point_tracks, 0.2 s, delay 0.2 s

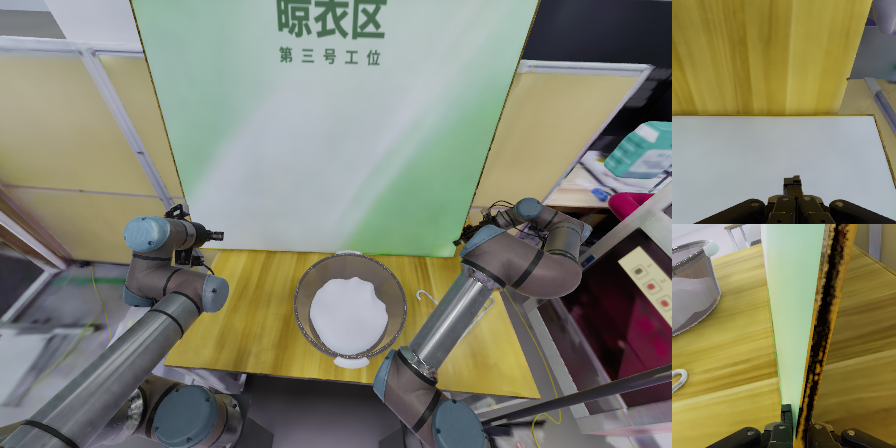R 519 78 1134, -79 46 41, 15 -50 85, 9. L -397 38 855, 1 5 100, -100 -4 1, 0. Camera 942, 2 -69 -72
0: (484.7, 229.7, 1.085)
1: (457.1, 244.0, 1.121)
2: (455.5, 240.2, 1.146)
10: (193.7, 235.3, 0.735)
11: (211.0, 235.6, 0.855)
12: (217.1, 235.8, 0.855)

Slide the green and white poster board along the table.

0: (494.1, 230.9, 1.085)
1: (465.8, 244.5, 1.126)
2: (464.6, 241.8, 1.143)
10: (198.6, 238.8, 0.770)
11: (214.7, 236.4, 0.890)
12: (220.6, 236.7, 0.889)
